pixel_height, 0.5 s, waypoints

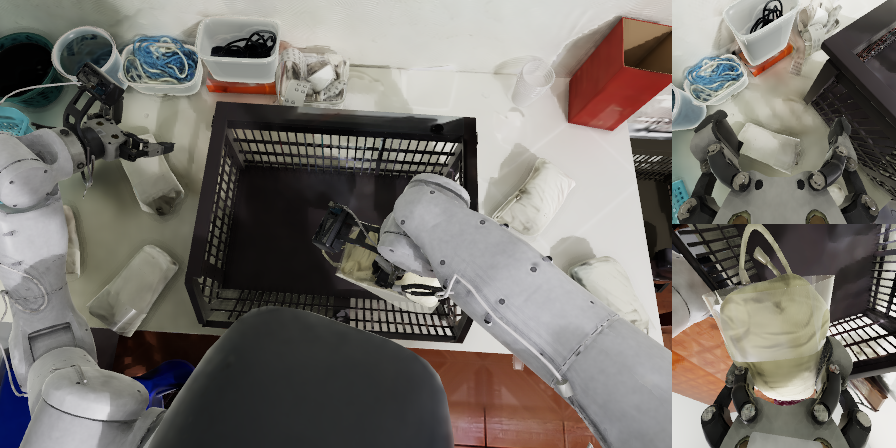R 88 699 153, -6 100 6, 43 -3 90, 89. L -353 712 413, 51 58 63, 78 0 -63, 120. Camera 923, 0 96 29, 100 0 0

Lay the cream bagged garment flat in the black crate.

R389275101497463503460
